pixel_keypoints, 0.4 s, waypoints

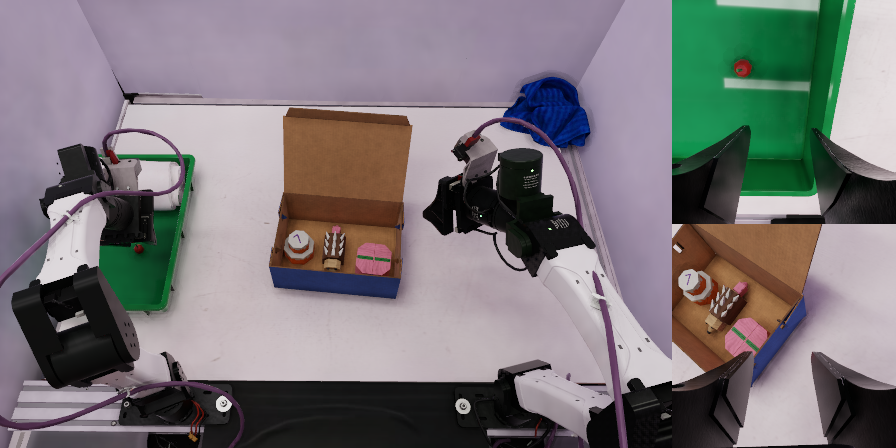R 183 -31 868, -54 -31 78, 83 -37 42, 49. L -387 29 959, 2 9 100, 100 -6 -2, 49. Camera 943, 0 -52 -85

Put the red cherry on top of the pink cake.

R668486531595465499620434507 L263522537311518533275517534
